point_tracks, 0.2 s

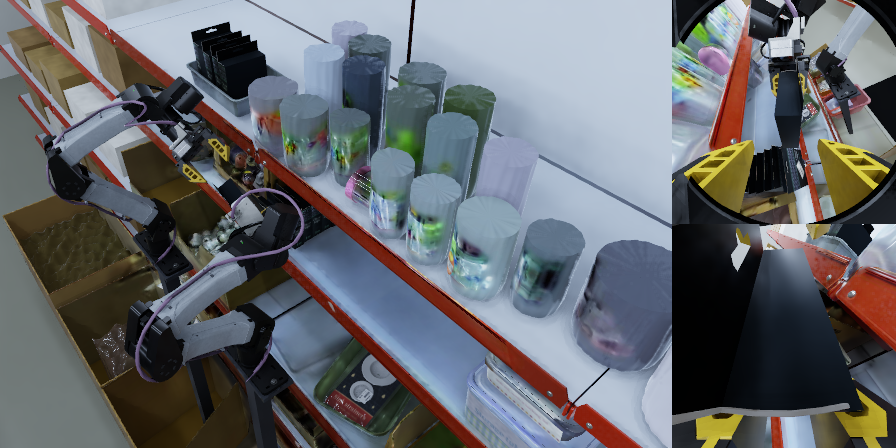R -182 -6 1335, -31 -39 87, 76 -65 -2, 30. L -287 -131 1350, 69 72 -9, -72 69 5, 67. Camera 1118, 0 -75 -67
0: (268.5, 242.7, 1.231)
1: (249.6, 228.3, 1.336)
2: (265.8, 214.2, 1.335)
10: (179.9, 132.4, 1.360)
11: (200.8, 181.3, 1.352)
12: (226.9, 155.5, 1.348)

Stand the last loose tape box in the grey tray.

0: (267.1, 244.0, 1.232)
1: (251.5, 224.7, 1.334)
2: (257.9, 219.1, 1.334)
10: (179.7, 135.9, 1.364)
11: (197.6, 185.6, 1.352)
12: (225.8, 161.1, 1.353)
